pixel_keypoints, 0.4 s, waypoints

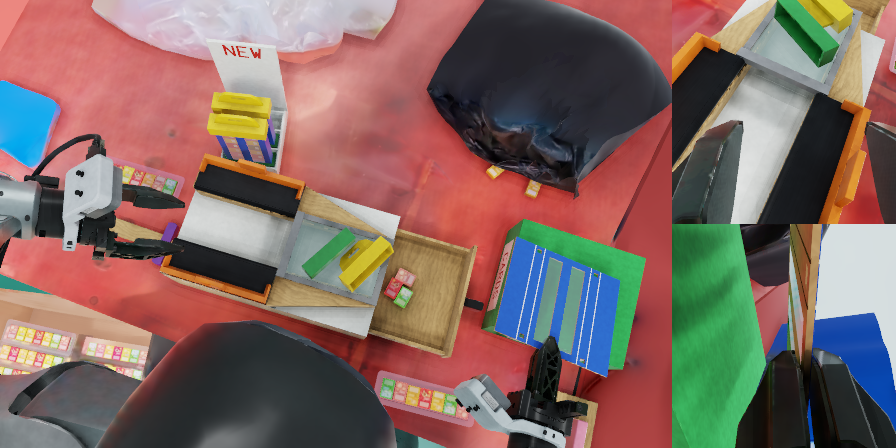R 244 140 633, 33 -85 42, 19 -37 -91, 2. L -175 3 602, 89 11 45, 9 91 -41, 46. Camera 788, 0 -25 -97

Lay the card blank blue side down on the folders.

R723734331666586396680571414 L242499544348523419358460438
